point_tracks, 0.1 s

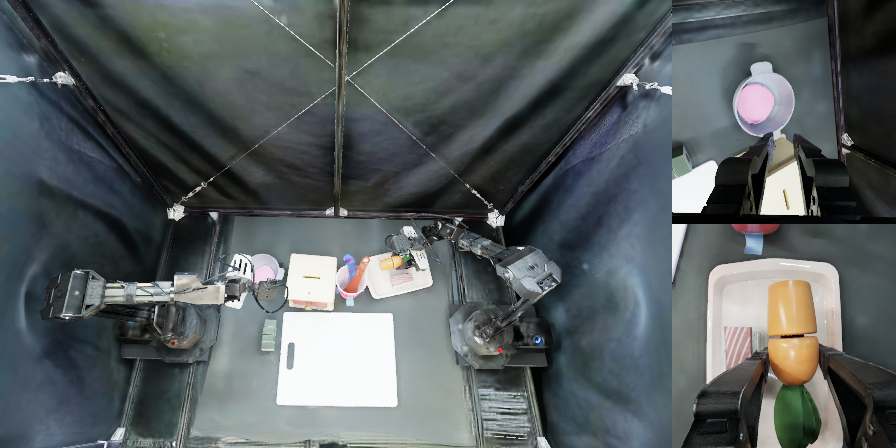R 203 128 1234, -55 51 66, -26 -86 44, 38. L -259 139 1083, 10 -9 99, 23 -97 -11, 17. Camera 1221, 1 -45 -89
0: (421.6, 245.2, 1.155)
1: (399.3, 269.9, 1.222)
2: (393.5, 254.3, 1.247)
10: (232.7, 280.7, 0.964)
11: (249.4, 265.0, 1.081)
12: (246.9, 277.1, 1.085)

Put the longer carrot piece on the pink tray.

0: (422.3, 243.6, 1.153)
1: (398.8, 266.3, 1.223)
2: (394.2, 253.3, 1.243)
10: (233.5, 281.1, 0.961)
11: (250.6, 265.0, 1.077)
12: (248.0, 277.6, 1.081)
